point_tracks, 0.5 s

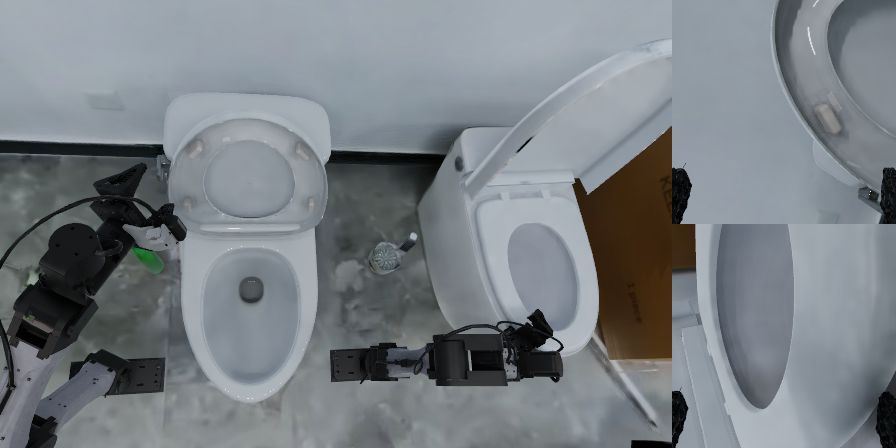R 509 264 1193, 48 -42 78, -50 60 63, 94. L -308 -58 753, 35 -76 56, 20 64 75, 93. Camera 1591, 18 -31 -93
0: (518.6, 350.5, 1.100)
1: (542.4, 312.1, 1.157)
2: (509.8, 331.5, 1.229)
10: (109.5, 245.1, 0.686)
11: (169.9, 211.7, 0.795)
12: (136.2, 165.0, 0.710)

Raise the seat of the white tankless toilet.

0: (518.0, 349.9, 1.114)
1: (543.1, 311.5, 1.165)
2: (511.4, 329.7, 1.240)
10: (109.5, 245.1, 0.686)
11: (169.8, 211.5, 0.794)
12: (136.3, 165.2, 0.711)
